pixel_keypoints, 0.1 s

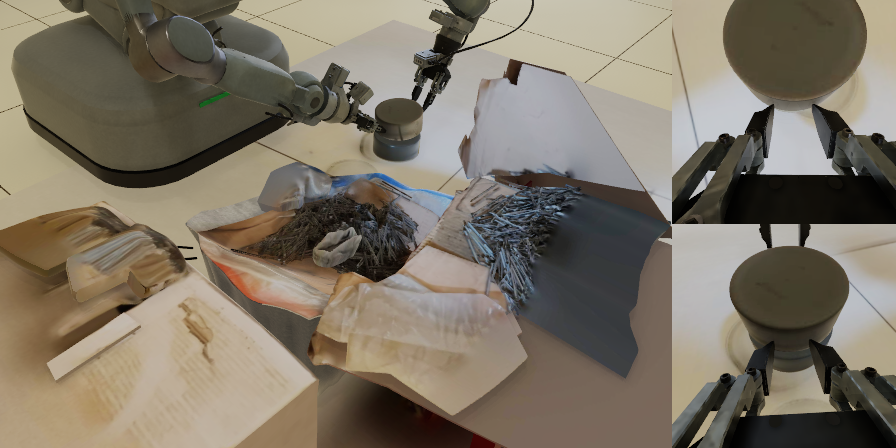R 108 -247 1567, 63 14 76, 62 51 -60, 36. L 217 -311 1625, -39 86 33, -62 -51 60, 37. Camera 906, 1 -77 -64

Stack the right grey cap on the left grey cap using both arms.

R515333501538345500552358500 L598267500572324498585336501
